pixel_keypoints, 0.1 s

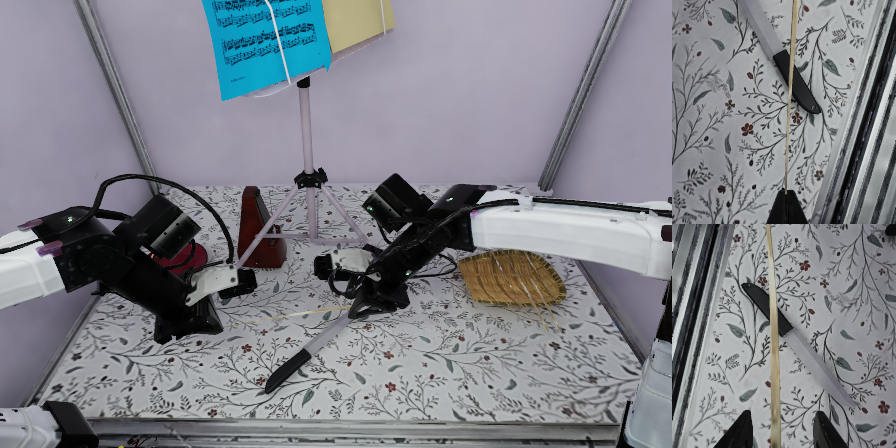R 30 133 627, -57 65 51, -12 -67 73, 35. L -190 163 590, 42 61 67, 28 62 -74, 1. Camera 663, -2 -76 -65

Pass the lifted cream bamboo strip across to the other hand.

R563557503518646494512601502 L323599499379661503378648497
